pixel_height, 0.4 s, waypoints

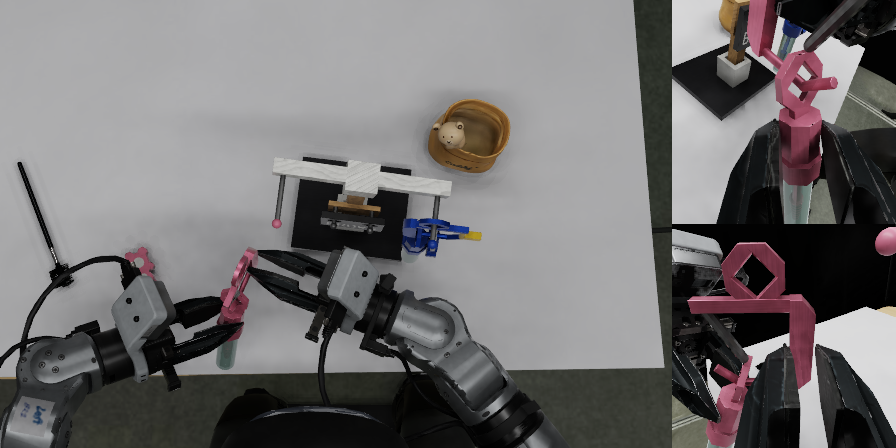R -71 842 117, -93 0 37, 37 13 92, 12. L -109 883 71, 87 35 35, 45 -31 -83, 22. Camera 1028, 0 98 18, 100 0 0

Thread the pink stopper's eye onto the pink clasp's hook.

R262265186500500500488 L232306140514502495478
